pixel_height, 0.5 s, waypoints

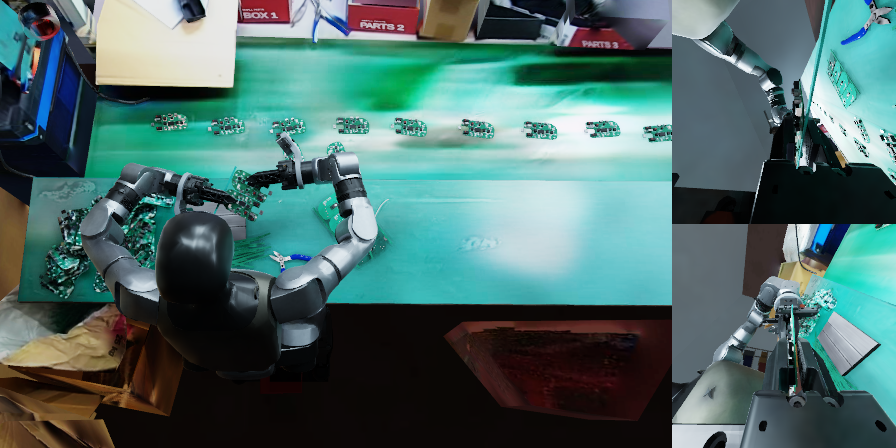R -178 1187 472, -99 10 -9, 6 94 34, 8. L -222 1207 430, 96 0 -26, 10 93 36, 7. Camera 1360, 0 95 30, 100 0 0

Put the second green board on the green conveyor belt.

R251180177513501494492 L231202155491499504493
